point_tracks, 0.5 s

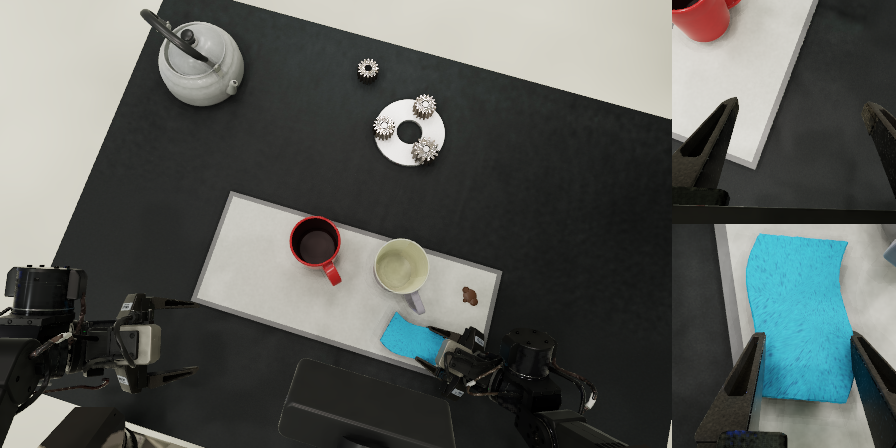R 159 214 752, -67 -19 72, 45 -87 18, 52. L -202 157 593, 74 10 66, 4 98 -19, 84. Camera 810, 0 -20 -98
0: (489.7, 376.9, 0.666)
1: (417.9, 365.3, 0.746)
2: (434.9, 327.2, 0.759)
10: (92.5, 345.2, 0.513)
11: (188.6, 377.0, 0.583)
12: (190.6, 299.2, 0.603)

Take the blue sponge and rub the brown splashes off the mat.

0: (489.3, 377.1, 0.667)
1: (422.6, 354.7, 0.751)
2: (429.9, 338.1, 0.757)
10: (92.1, 343.2, 0.515)
11: (188.4, 375.2, 0.585)
12: (189.5, 297.0, 0.605)
